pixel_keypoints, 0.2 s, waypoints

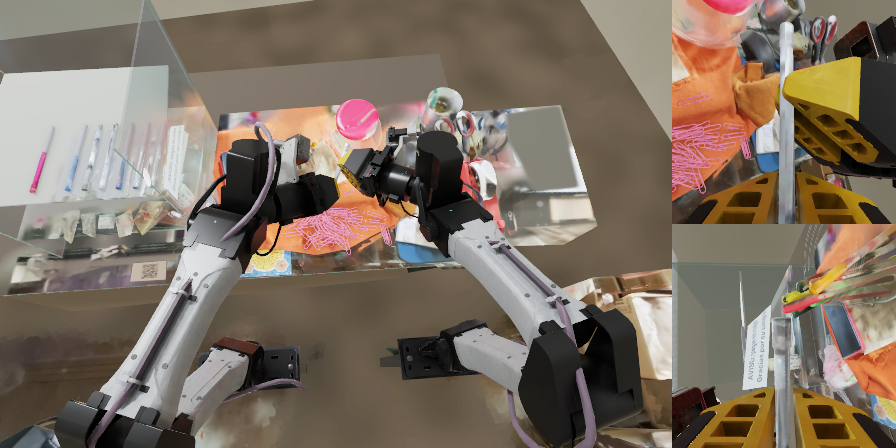R 17 -109 645, -83 -34 44, 27 45 85, 8. L -9 -62 626, 69 -25 68, 68 -10 -73, 8. Camera 798, -1 -38 -93

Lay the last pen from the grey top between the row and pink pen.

R571442498507398476515426518 L441470500498447505491449496
